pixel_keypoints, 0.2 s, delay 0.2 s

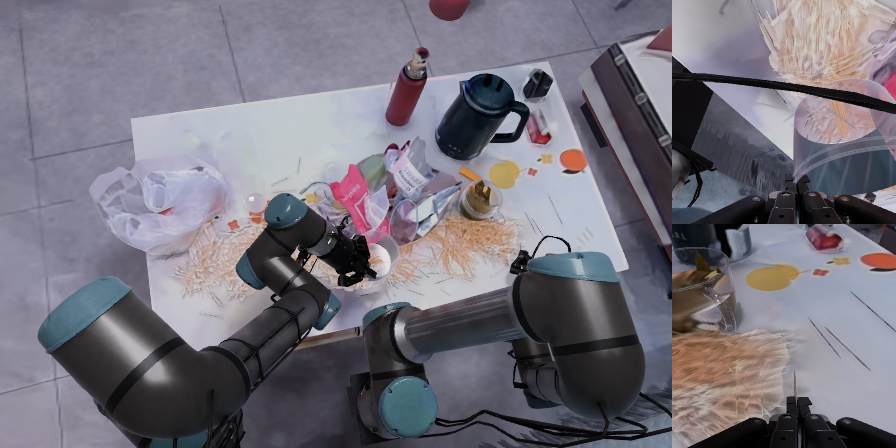R 520 88 1312, -2 -44 90, 100 8 6, 4. L 81 118 1121, 61 47 64, 33 -88 33, 4. Camera 1236, 9 -32 -94

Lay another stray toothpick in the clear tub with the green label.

R708585479687549481692550481 L504542500535569499532579501
